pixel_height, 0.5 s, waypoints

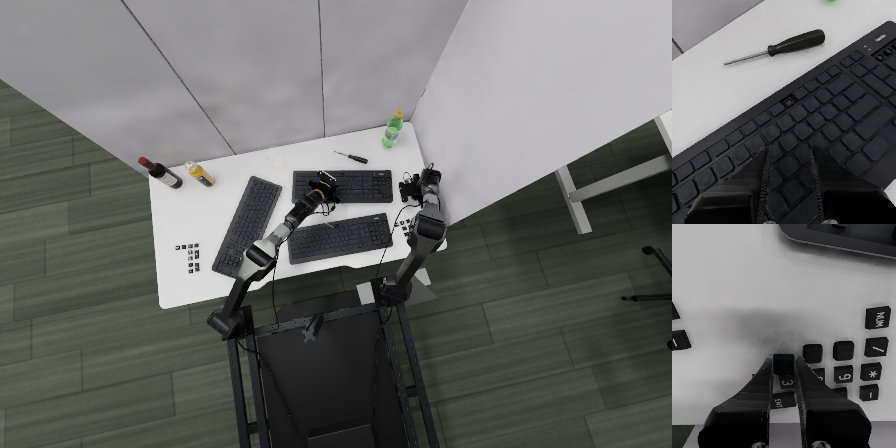R 331 1205 372, 1 100 -3, -17 3 99, 16. L -21 1178 412, 38 74 56, 82 1 -57, 32. Camera 1230, 0 98 21, 100 0 0

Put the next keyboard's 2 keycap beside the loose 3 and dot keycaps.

R414198016500500500496 L332186052500500500499
